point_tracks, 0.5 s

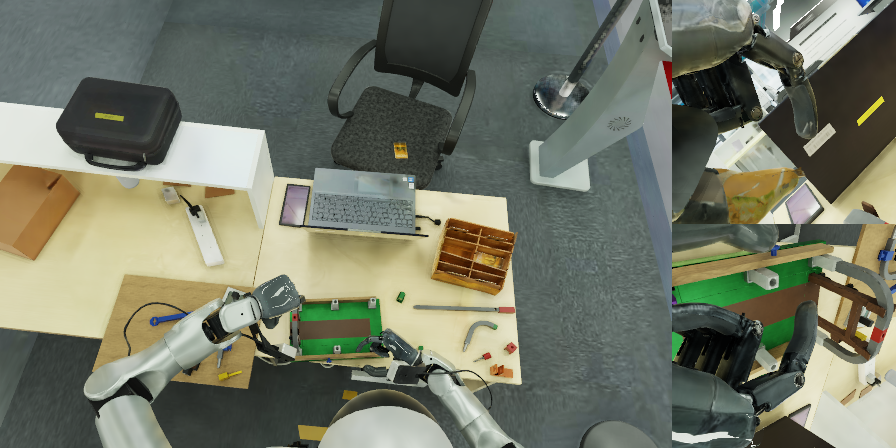R 69 339 1127, -92 35 15, -35 -94 4, 36, tips 26 107 127, 18 148 136, 2 107 74, -19 110 78, -39 109 74. L -110 197 1142, 5 1 100, -84 55 4, 25, tips 55 -113 114, 57 -145 129, 28 -105 68, 7 -114 72, -12 -119 68. Camera 1320, 1 -46 -89
0: (409.1, 344.3, 1.109)
1: (367.6, 369.8, 1.126)
2: (359.7, 348.8, 1.128)
3: (0.026, 0.107, 0.127)
4: (0.018, 0.148, 0.136)
5: (0.002, 0.107, 0.074)
6: (-0.019, 0.110, 0.078)
7: (-0.039, 0.109, 0.074)
10: (285.0, 310.5, 1.022)
11: (285.5, 306.5, 1.143)
12: (300.1, 297.0, 1.141)
13: (0.055, -0.113, 0.114)
14: (0.057, -0.145, 0.129)
15: (0.028, -0.105, 0.068)
16: (0.007, -0.114, 0.072)
17: (-0.012, -0.119, 0.068)

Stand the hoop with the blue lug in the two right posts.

0: (409.2, 344.3, 1.109)
1: (367.9, 370.7, 1.126)
2: (359.4, 347.8, 1.128)
3: (0.027, 0.107, 0.127)
10: (266.9, 293.4, 1.041)
11: (272.2, 297.5, 1.160)
12: (283.4, 282.1, 1.161)
13: (0.055, -0.114, 0.113)
